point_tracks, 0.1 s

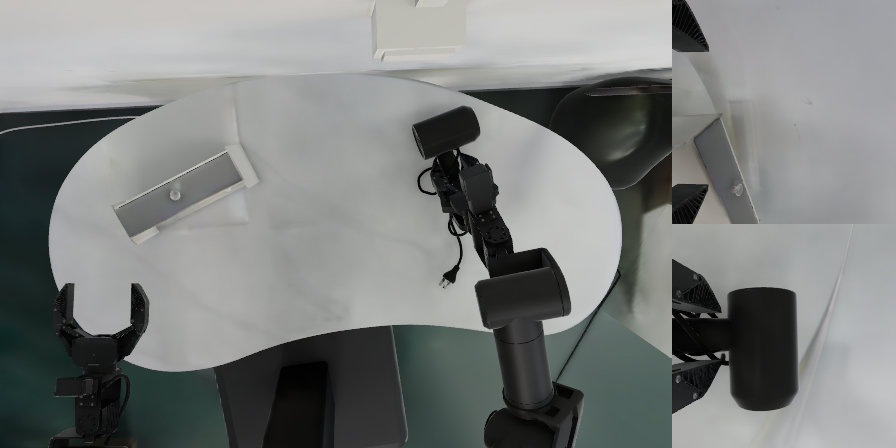R 225 -116 1089, -18 -65 74, 94 -32 -6, 44. L -406 86 991, 0 -100 9, 100 1 3, 108. Camera 1166, -1 17 -99
0: (475.7, 202.4, 1.001)
1: (437.3, 169.0, 1.091)
2: (469.4, 157.9, 1.087)
10: (100.5, 342.9, 0.980)
11: (140.2, 273.2, 0.993)
12: (65.9, 273.0, 0.988)

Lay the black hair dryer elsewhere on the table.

0: (487.9, 209.2, 1.011)
1: (460.9, 171.6, 1.100)
2: (470.9, 168.5, 1.099)
